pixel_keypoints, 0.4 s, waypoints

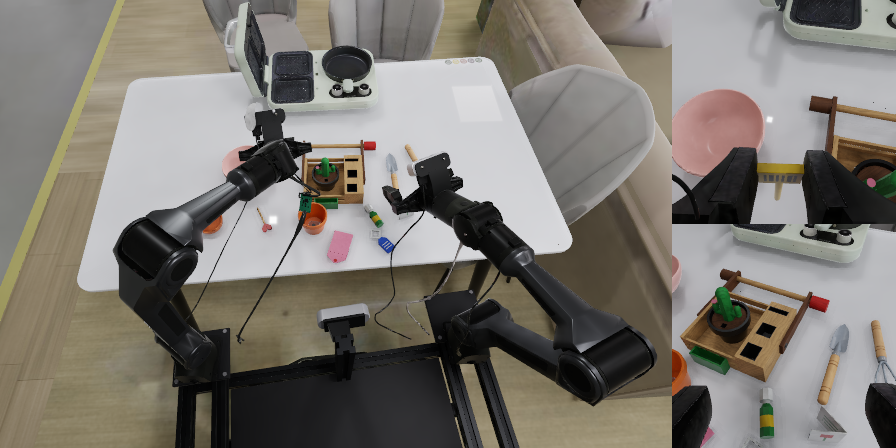R 154 -86 812, -37 -40 84, 90 -37 22, 83. L -141 -177 880, -16 -31 94, 98 -15 12, 23. Camera 885, -1 -50 -87

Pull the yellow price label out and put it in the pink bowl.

R605469500550454499593427501 L407375486418377492404382493
